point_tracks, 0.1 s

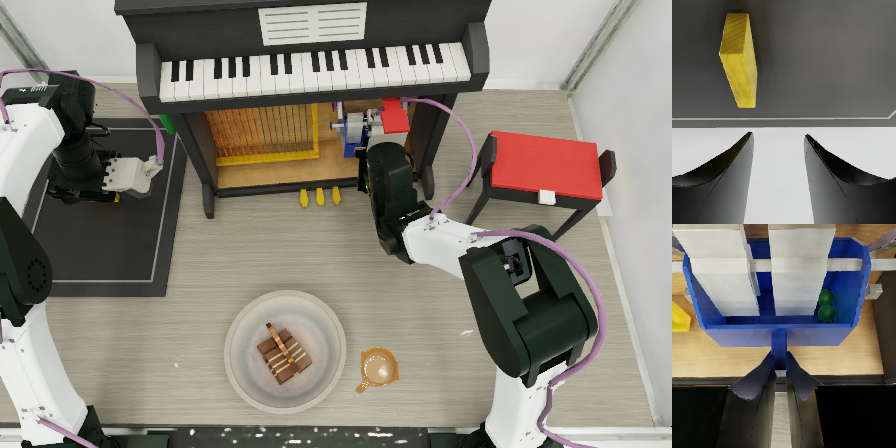R 65 -124 885, -11 -70 71, 99 -8 7, 10. L -472 -59 850, -21 42 88, 1 90 -43, 40. Camera 826, 2 -43 -90
0: (382.2, 199.9, 0.800)
1: (363.0, 158.3, 0.884)
2: (378.7, 157.2, 0.886)
10: (53.1, 154.9, 0.744)
11: (70.5, 206.3, 0.837)
12: (78.2, 177.1, 0.863)

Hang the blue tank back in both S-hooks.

0: (382.4, 199.2, 0.809)
1: (366.1, 158.4, 0.894)
2: (376.5, 157.6, 0.896)
10: (53.1, 155.0, 0.744)
11: (70.5, 206.3, 0.837)
12: (78.2, 177.0, 0.863)
